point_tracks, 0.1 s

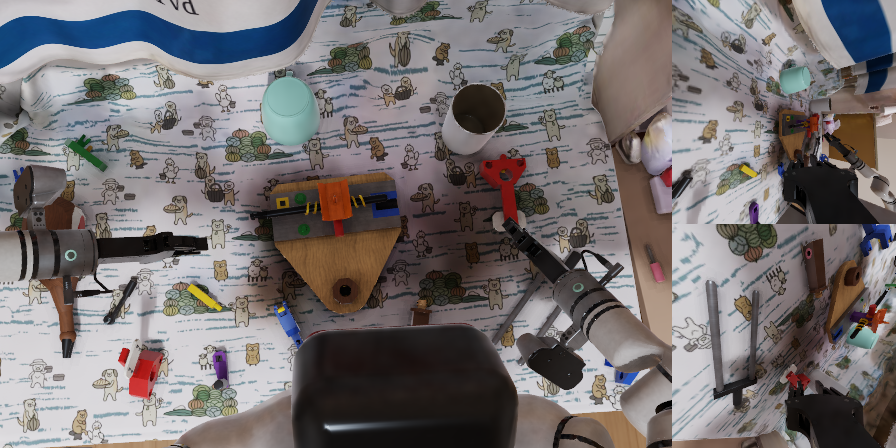R 268 12 895, -25 -50 83, -74 -46 -49, 30. L -193 31 827, 78 -3 62, 60 -24 -76, 20. Camera 964, 0 -20 -98
0: (564.7, 279.6, 0.795)
1: (529.1, 240.3, 0.907)
2: (508.9, 224.6, 0.883)
10: (103.0, 251.4, 0.752)
11: (199.8, 243.3, 0.812)
12: (187.3, 249.7, 0.842)

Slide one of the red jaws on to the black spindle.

0: (556.6, 279.7, 0.806)
1: (530.8, 233.6, 0.914)
2: (505.2, 223.4, 0.893)
10: (103.0, 251.4, 0.752)
11: (199.8, 243.4, 0.812)
12: (187.4, 249.7, 0.842)
